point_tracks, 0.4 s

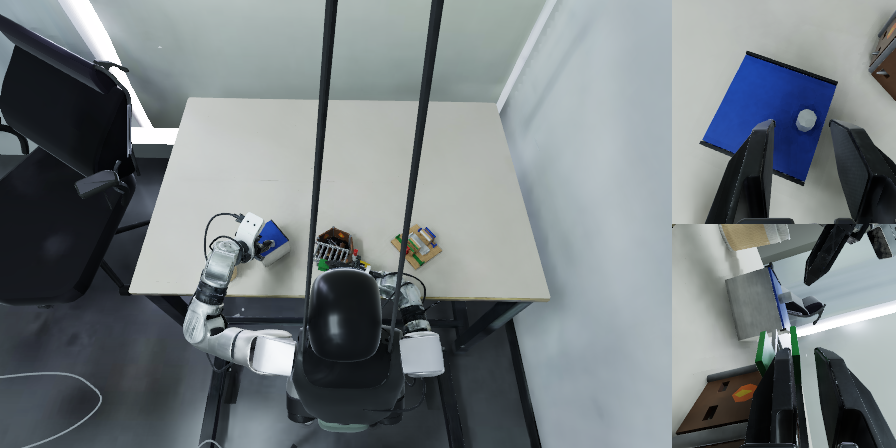R -18 109 1022, -94 -30 15, 11 -71 -70, 11. L -187 43 1024, 36 -17 92, 86 43 -26, 31. Camera 1019, 2 -51 -86
0: (372.7, 280.0, 1.004)
1: (328.6, 269.1, 1.033)
2: (329.8, 261.6, 1.011)
10: (238.7, 250.6, 0.914)
11: (273.3, 244.5, 1.018)
12: (257.6, 235.9, 1.031)

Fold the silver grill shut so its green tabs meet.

0: (377.4, 288.4, 1.005)
1: (334.9, 274.0, 1.045)
2: (335.6, 267.1, 1.014)
10: (238.7, 250.6, 0.914)
11: (273.2, 244.4, 1.018)
12: (257.7, 236.0, 1.031)
